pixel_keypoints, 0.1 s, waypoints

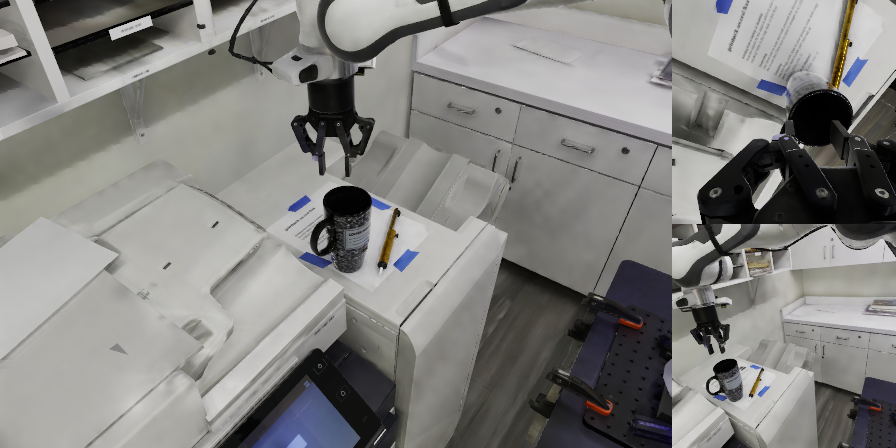R -1 -96 910, 5 83 56, 98 7 -19, 42. Camera 744, -2 -75 -66

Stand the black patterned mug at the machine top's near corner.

R490335497474427504512432503
